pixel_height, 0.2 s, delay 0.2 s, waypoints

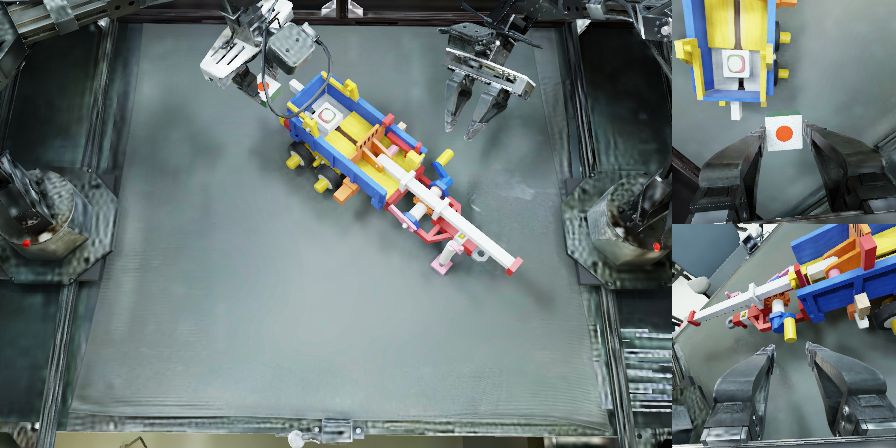R 197 872 490, -44 46 -77, -67 40 62, 29. L -103 800 523, 18 97 -18, -60 -3 -80, 36. Camera 993, 0 93 35, 100 0 0

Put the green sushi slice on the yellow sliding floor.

R460129121500500501501 L304087203501501499464
